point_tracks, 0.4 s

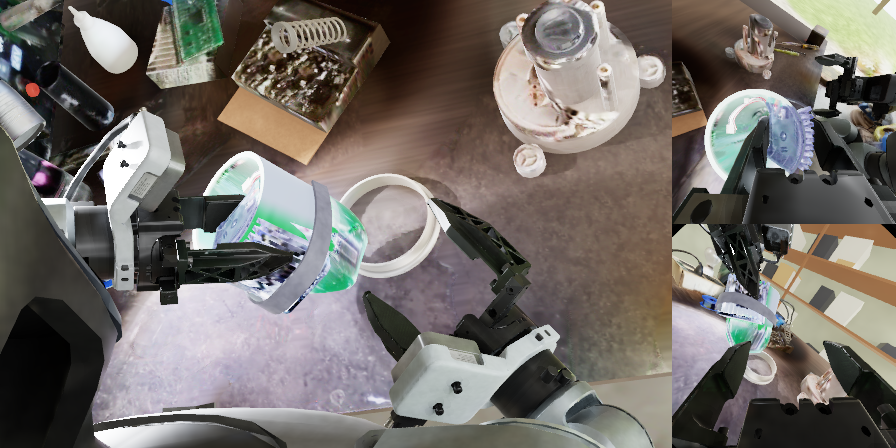R 49 23 642, -62 -67 40, 47 -73 -50, 82. L -46 9 665, 96 -3 26, 22 64 -74, 41. Camera 705, -34 -36 -87
0: (535.8, 392.9, 0.594)
1: (372.1, 310.9, 0.668)
2: (449.5, 202.5, 0.616)
10: (90.7, 243.2, 0.634)
11: (277.6, 266.3, 0.643)
12: (262.6, 208.7, 0.688)

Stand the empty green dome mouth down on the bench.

0: (525.9, 402.6, 0.610)
1: (350.7, 331.9, 0.668)
2: (426.9, 222.3, 0.621)
10: (105.7, 241.3, 0.635)
11: (288.2, 234.1, 0.646)
12: (284.2, 216.6, 0.662)
